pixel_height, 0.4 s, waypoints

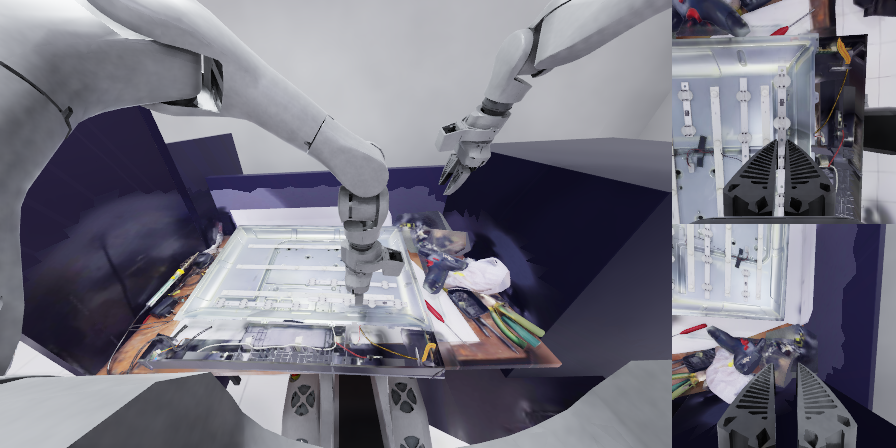R 356 219 604, 0 90 44, 0 -44 90, 38. L 44 469 366, 0 99 17, -9 17 -98, 13. Base. Camera 565, -2 50 87, 100 5 0

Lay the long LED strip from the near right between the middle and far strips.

R446186345500500500501 L354267129504498482496 B500500500
